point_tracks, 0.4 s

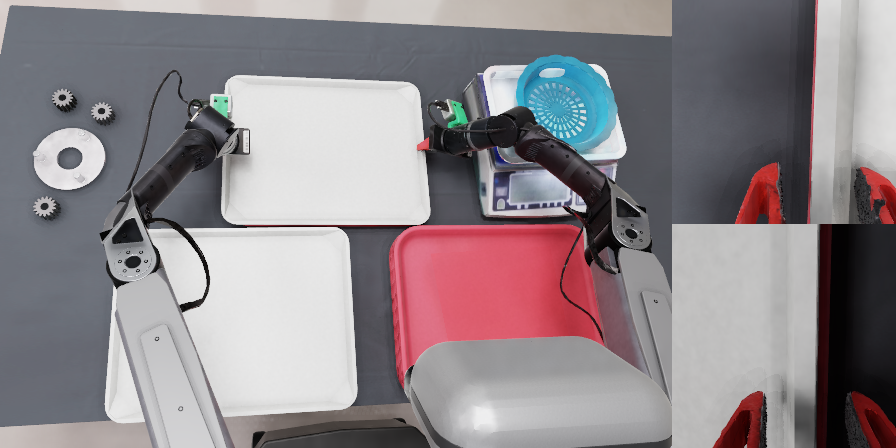R 201 -164 1094, -51 4 86, 85 11 51, 24. L -236 -166 1037, -14 -7 99, 99 0 14, 24. Camera 1010, 13 -27 -95
0: (466.3, 140.1, 0.991)
1: (418.7, 148.4, 1.083)
2: (433.8, 152.2, 1.105)
10: (218.9, 140.1, 0.919)
11: (235.0, 145.8, 1.040)
12: (213.9, 145.3, 1.034)

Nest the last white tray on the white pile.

0: (466.2, 140.1, 0.991)
1: (422.8, 149.4, 1.089)
2: (429.7, 151.1, 1.099)
10: (219.0, 140.1, 0.918)
11: (229.4, 145.7, 1.038)
12: (219.7, 145.4, 1.036)
